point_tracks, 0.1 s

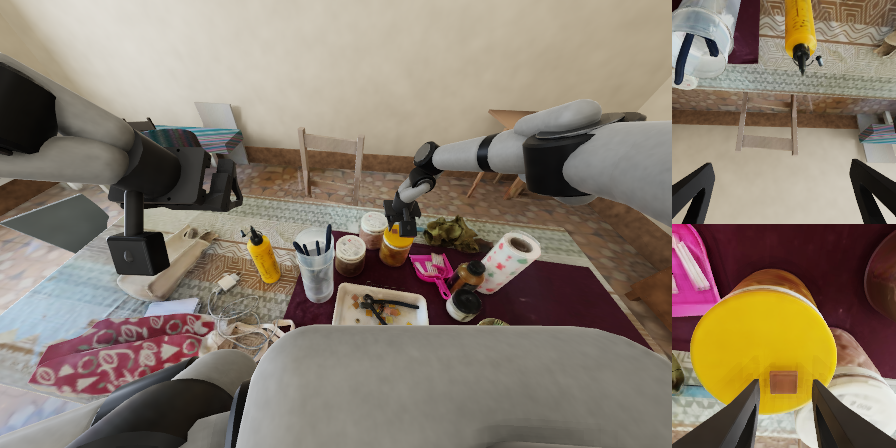R 193 13 689, -1 69 72, -100 -4 2, 33. L -194 -39 323, 5 19 98, -100 -3 6, 89. Base. Camera 649, 0 -69 -72
0: (404.5, 199.4, 0.602)
1: (403.7, 228.3, 0.689)
2: (387.2, 227.7, 0.690)
10: (129.0, 160.9, 0.206)
11: (174.4, 198.0, 0.327)
12: (243.5, 199.3, 0.320)
base: (0.000, 0.000, 0.000)

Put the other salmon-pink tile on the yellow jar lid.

0: (404.1, 199.7, 0.602)
1: (403.7, 228.7, 0.688)
2: (386.7, 228.1, 0.689)
10: (129.1, 161.1, 0.206)
11: (174.4, 198.0, 0.326)
12: (243.5, 199.2, 0.320)
